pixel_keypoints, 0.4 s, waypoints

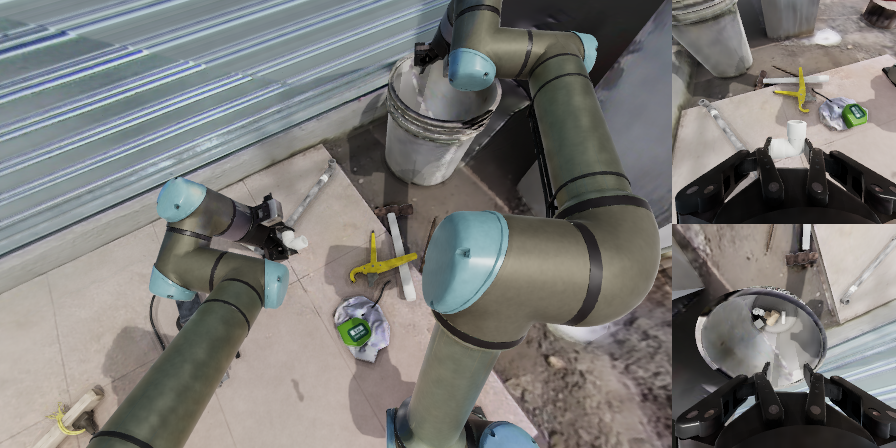R 245 -388 841, 0 2 100, -100 -1 0, 56. L -110 43 808, 49 27 83, 22 88 -42, 52. Camera 899, 0 -49 -87

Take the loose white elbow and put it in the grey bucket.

R614229500611269500583268500 L408517409457536413453518396
